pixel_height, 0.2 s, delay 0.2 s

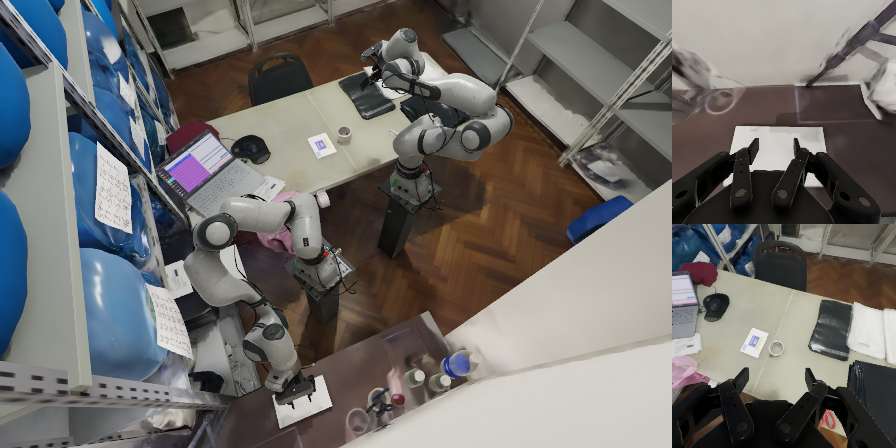R 151 1051 1328, -33 88 33, 71 1 70, 89. L -124 1368 30, 20 81 -54, -94 0 -35, 60. Camera 1440, 0 87 49, 100 0 0

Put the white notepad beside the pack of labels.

L306416059500500500501
